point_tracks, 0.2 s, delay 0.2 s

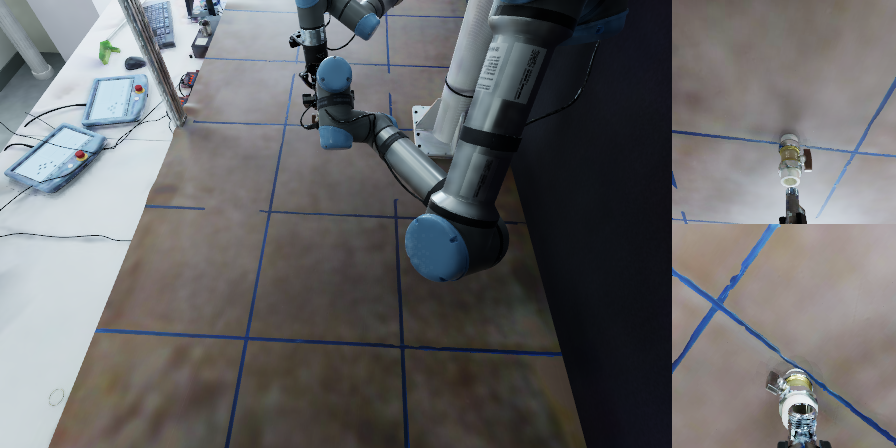R -50 -445 1307, 10 66 74, 82 -47 32, 24. L -27 -350 1141, -8 -8 99, -99 10 -7, 62. Camera 999, 1 -56 -83
0: (316.4, 56.8, 1.218)
1: (315.6, 94.3, 1.300)
2: (326.5, 89.5, 1.314)
10: (329.2, 94.8, 1.022)
11: (312.8, 106.0, 1.138)
12: (340.6, 103.9, 1.144)

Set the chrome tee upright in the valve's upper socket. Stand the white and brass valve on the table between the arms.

0: (317.1, 61.5, 1.229)
1: (319.3, 97.1, 1.314)
2: (324.2, 94.9, 1.321)
10: (329.3, 94.8, 1.022)
11: (312.8, 106.0, 1.138)
12: (340.6, 103.9, 1.144)
